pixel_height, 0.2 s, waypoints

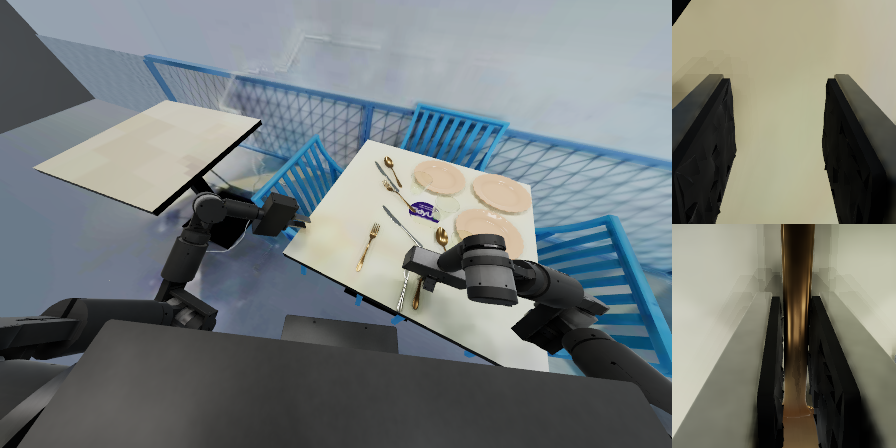R 271 579 200, 7 98 16, -92 0 39, 6. L -115 562 394, 72 64 25, 61 -76 21, 24. Base. Head 6 54. Camera 603, 0 82 57, 100 0 0

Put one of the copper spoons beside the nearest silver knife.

R422277019500500500494 L305222041500500500501 B500500500 E500499
